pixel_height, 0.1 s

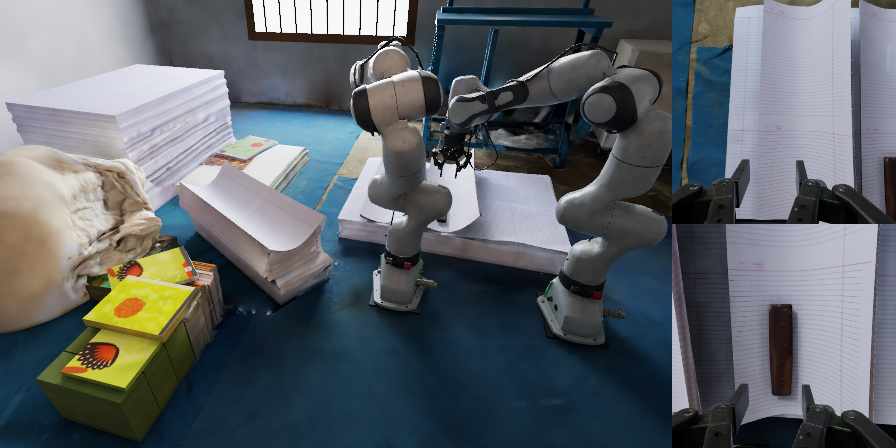R 419 666 1328, 1 100 0, 96 0 -26, 50. L 193 564 1496, 6 97 24, 97 0 -26, 44. Camera 938, 0 56 83, 100 1 0

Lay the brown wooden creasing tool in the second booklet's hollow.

done
